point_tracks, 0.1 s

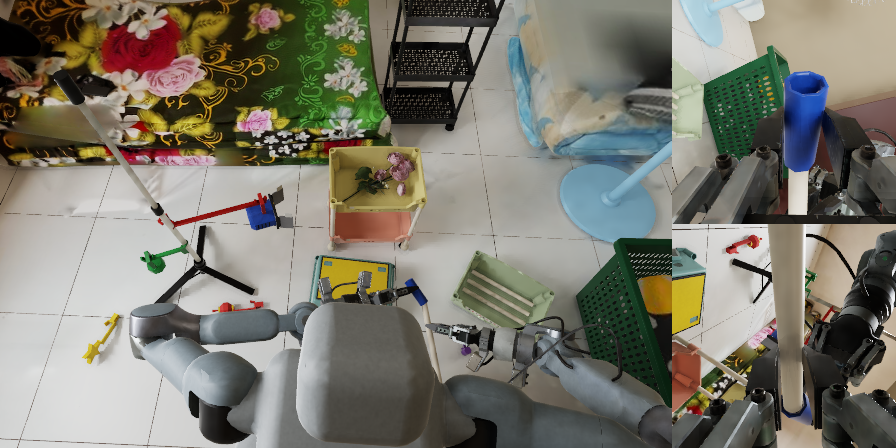R 243 263 1082, -87 -12 47, -46 -10 -88, 15. L 202 169 1098, 95 -24 20, 15 -22 -96, 24. Camera 1535, 2 -45 -89
0: (478.2, 337.4, 1.026)
1: (431.9, 325.2, 1.098)
2: (428.4, 326.7, 1.067)
10: (370.3, 301.2, 1.074)
11: (415.9, 288.0, 1.077)
12: (410.4, 289.2, 1.119)

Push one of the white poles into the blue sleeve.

0: (478.1, 337.5, 1.026)
1: (431.1, 325.5, 1.091)
2: (429.0, 326.4, 1.073)
10: (371.8, 296.3, 1.079)
11: (416.8, 288.2, 1.091)
12: (414.2, 288.8, 1.111)
